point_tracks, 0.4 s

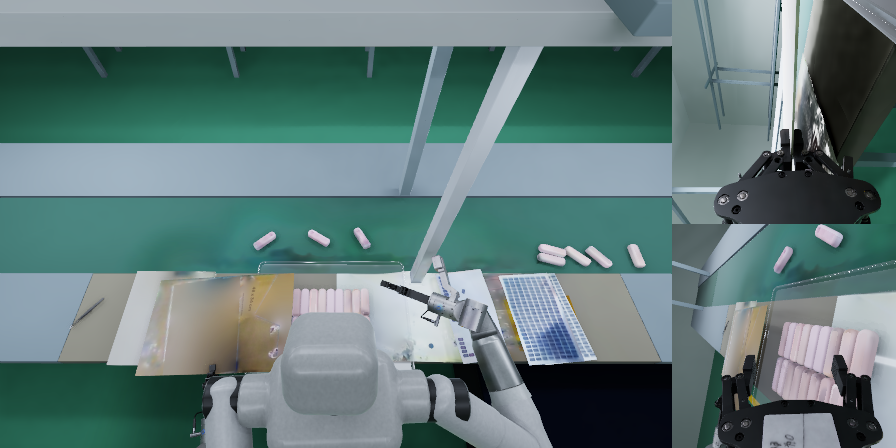R 169 192 1090, -78 -23 58, 51 28 81, 69. L -379 447 1084, -17 -81 56, 11 55 83, 2. Camera 1233, 0 -54 -84
0: (426.3, 299.3, 1.021)
1: (384.6, 283.7, 1.054)
2: (395.7, 287.7, 1.126)
10: (212.3, 411.7, 1.016)
11: (214.8, 369.3, 1.093)
12: (211.9, 367.8, 1.074)

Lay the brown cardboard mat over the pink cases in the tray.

0: (387.3, 309.6, 1.062)
1: (348.9, 293.4, 1.084)
2: (355.8, 299.1, 1.147)
10: (225.2, 411.2, 1.011)
11: (226.9, 368.4, 1.086)
12: (224.4, 367.1, 1.070)
